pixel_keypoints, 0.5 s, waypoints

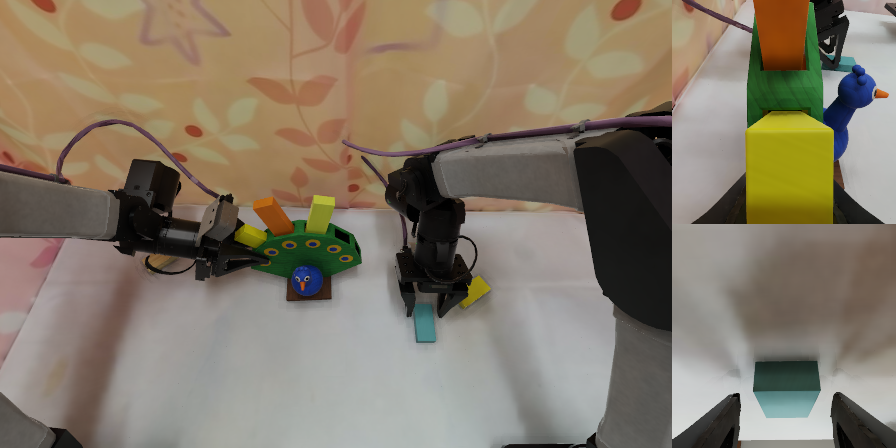R 143 139 557, -1 88 47, 100 2 -1, 46. L -119 42 546, 94 18 28, 2 80 -60, 27. Camera 574, 0 -52 -86

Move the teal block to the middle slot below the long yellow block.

R599536506566627508609628508 L345521500425548515426531485
